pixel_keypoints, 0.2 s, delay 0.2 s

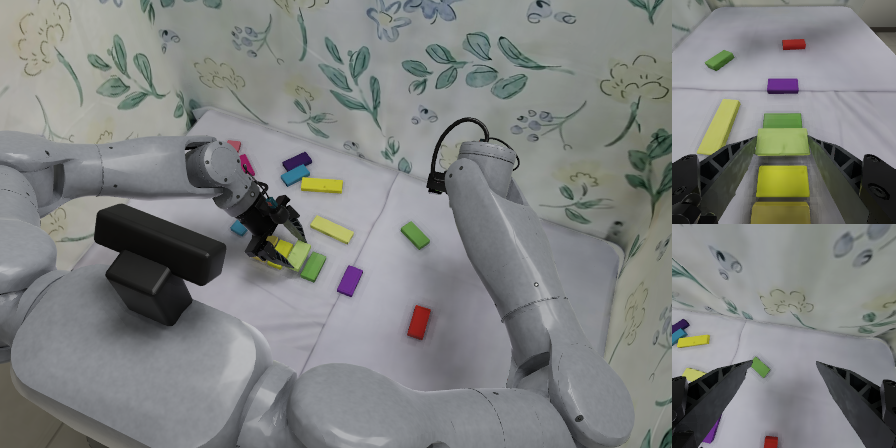R 234 -55 1041, 15 3 99, 96 21 -15, 78. L -82 58 1152, 59 63 50, -39 77 -50, 59. Camera 1032, 0 -55 -84

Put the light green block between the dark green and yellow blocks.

L420495517451571518465530514
